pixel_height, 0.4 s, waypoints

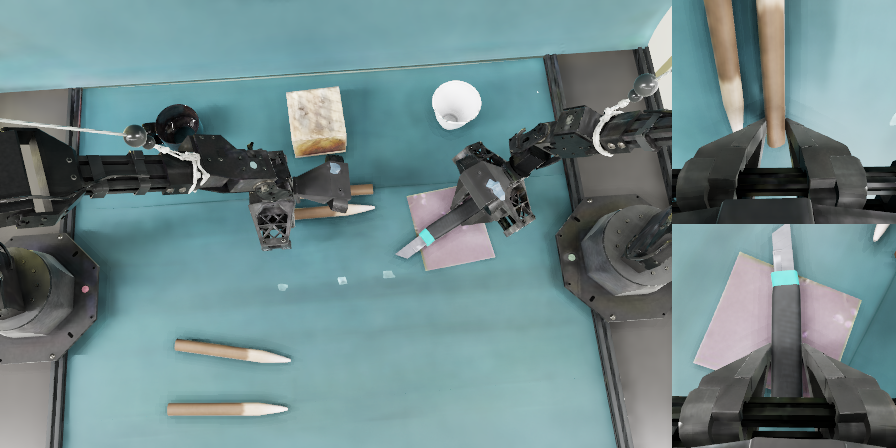R 198 944 292, -49 83 -27, -53 -4 85, 26. L -106 949 293, 3 100 1, 7 0 -100, 16. Camera 965, -1 96 28, 100 1 0

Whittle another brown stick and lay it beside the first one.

R464217019497501499474 L279214017499500500485
